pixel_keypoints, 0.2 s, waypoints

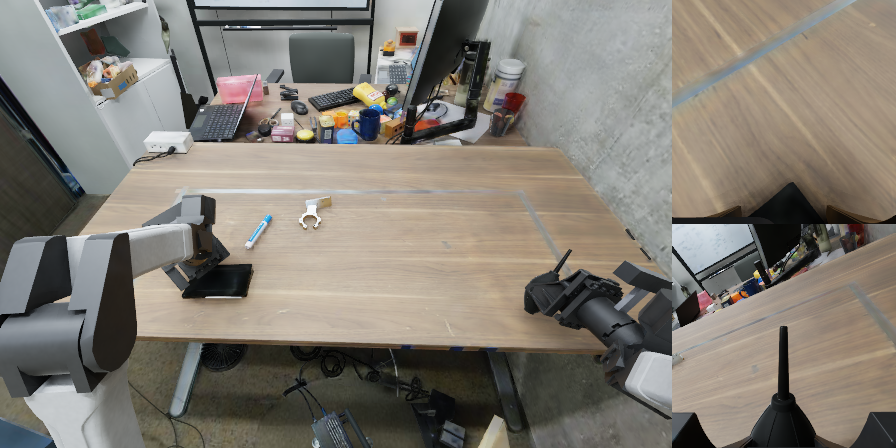R 399 134 621, -14 -50 86, 91 28 31, 40. L -320 116 747, -50 22 84, 64 -56 53, 74. Camera 633, 0 -69 -72

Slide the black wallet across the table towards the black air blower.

R751676500695598506708604494 L381578492389568495356608494
